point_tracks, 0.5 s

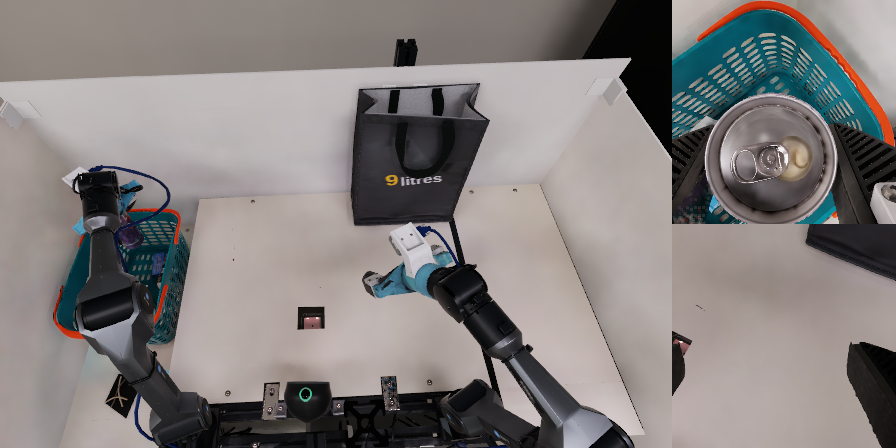R 122 90 809, -29 -5 96, 88 -40 24, 95. L -550 -18 936, -41 21 89, 59 -68 44, 57. Camera 1114, -1 -54 -84
0: (421.1, 276.7, 0.694)
1: (369.8, 277.9, 0.795)
2: (415.2, 255.1, 0.823)
10: (107.7, 204.0, 0.829)
11: (126.5, 206.4, 0.953)
12: (100.4, 227.3, 0.919)

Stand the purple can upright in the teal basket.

0: (421.1, 276.6, 0.694)
1: (369.7, 277.9, 0.795)
2: (415.3, 255.1, 0.823)
10: (108.2, 230.6, 0.957)
11: (114.5, 240.5, 1.065)
12: (106.2, 250.9, 1.046)
